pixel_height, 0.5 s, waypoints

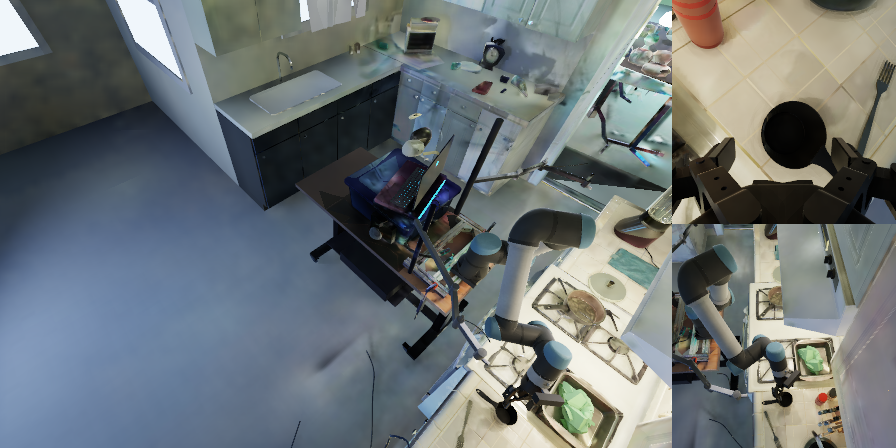R 650 1319 247, -21 91 -36, -98 -21 4, 85. Camera 1412, 0 77 64, 100 0 0

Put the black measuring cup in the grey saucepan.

R512410084544424495500
